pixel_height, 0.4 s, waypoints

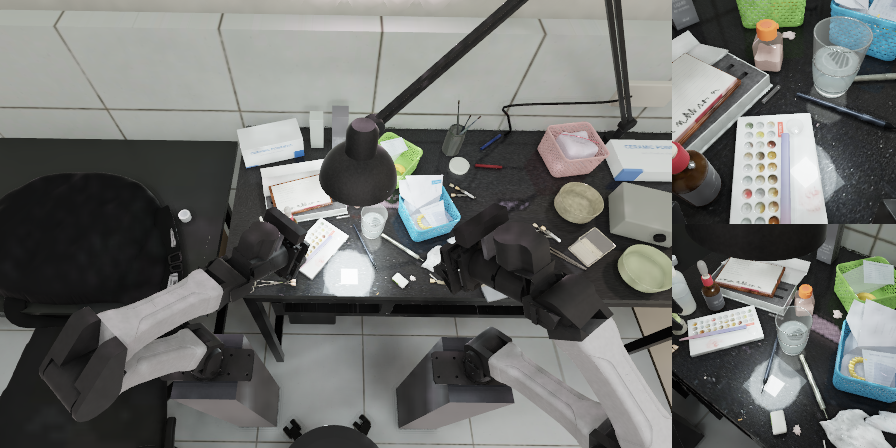R 226 702 330, -46 58 67, 83 0 56, 50. L -83 850 418, 53 56 63, 76 1 -65, 39. Camera 929, 1 86 51, 100 -1 0

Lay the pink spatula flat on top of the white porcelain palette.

R448264227500500500499 L295259083501500499500
